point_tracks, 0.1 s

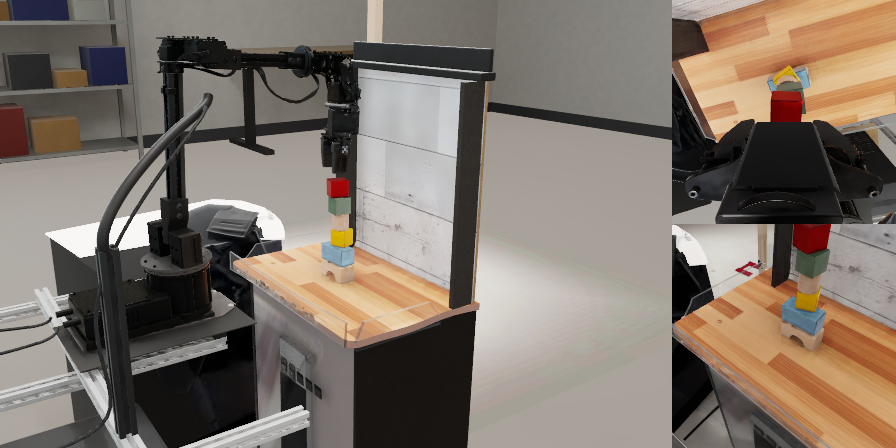R -3 -104 1144, -4 96 26, 32 26 -91, 50. Camera 445, 0 -95 -30
0: (337.3, 91.1, 1.113)
1: (328.0, 159.1, 1.176)
2: (341.1, 166.5, 1.113)

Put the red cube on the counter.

0: (338.4, 94.3, 1.111)
1: (331.7, 161.9, 1.176)
2: (343.7, 169.8, 1.113)
